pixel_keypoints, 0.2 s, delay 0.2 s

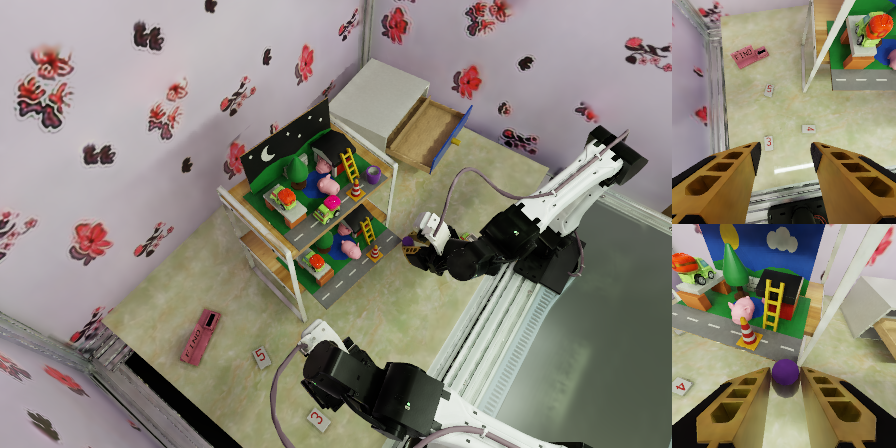R 163 43 943, -74 -15 66, 48 -80 36, 28. L -18 248 754, -39 7 92, 72 -60 36, 52. Camera 1024, 0 -52 -86

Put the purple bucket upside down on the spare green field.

R623543496566535490574515489 L520739500506688501474735499
